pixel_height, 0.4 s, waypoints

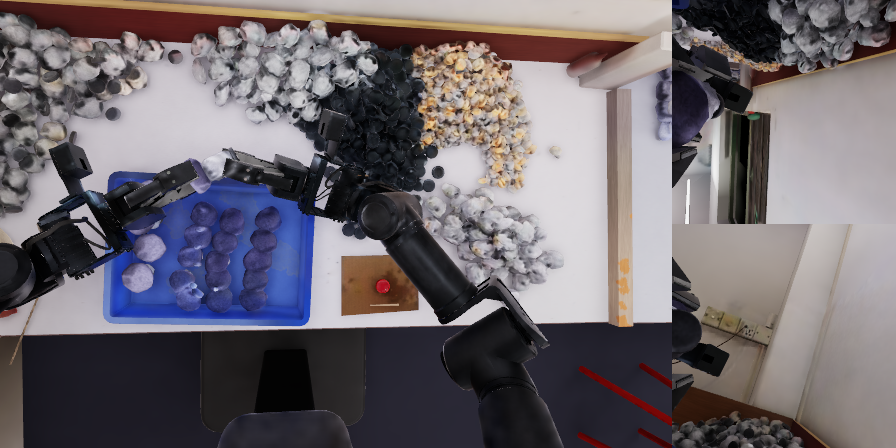R -94 630 81, -93 -30 20, -22 91 35, 62. L -142 624 60, 87 0 49, -3 -100 5, 56. Camera 854, 12 99 -2, 99 -12 0

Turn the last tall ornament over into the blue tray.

R247168219500500499501 L186181229499501502489
